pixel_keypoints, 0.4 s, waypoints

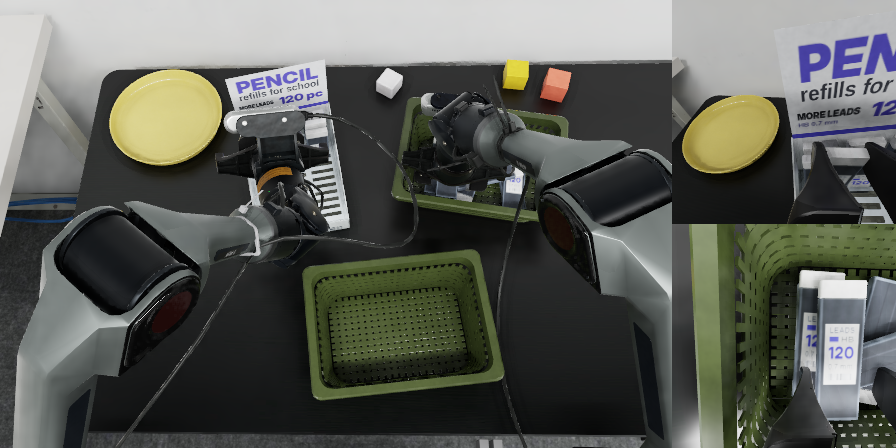R 170 -68 922, 9 20 97, 98 14 -12, 49. L -96 -129 845, -21 -62 76, 98 -12 17, 31. Camera 847, -4 -42 -91

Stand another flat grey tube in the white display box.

R620394500599429498626435502 L434438502440362501412368506
